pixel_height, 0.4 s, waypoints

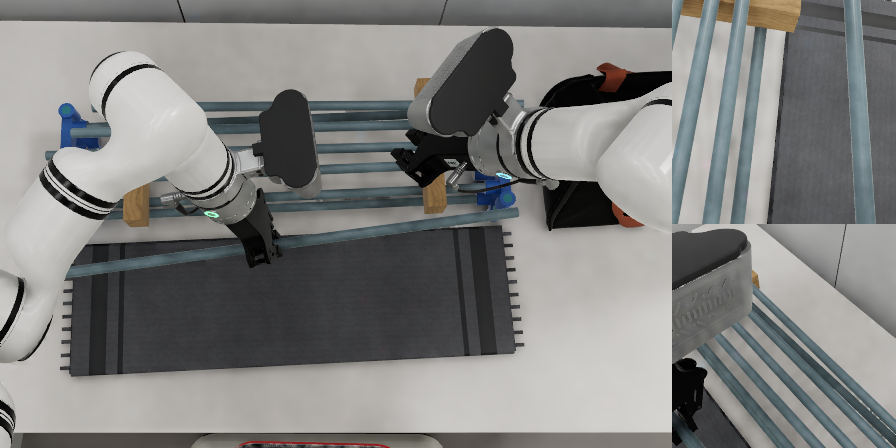R 95 720 271, -42 85 31, 60 1 80, 20. L -58 814 185, 24 96 -12, 14 -15 -98, 12. Camera 981, 2 97 25, 100 -2 0

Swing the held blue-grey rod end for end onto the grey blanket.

R407149219514452483499 L274251101522511502488
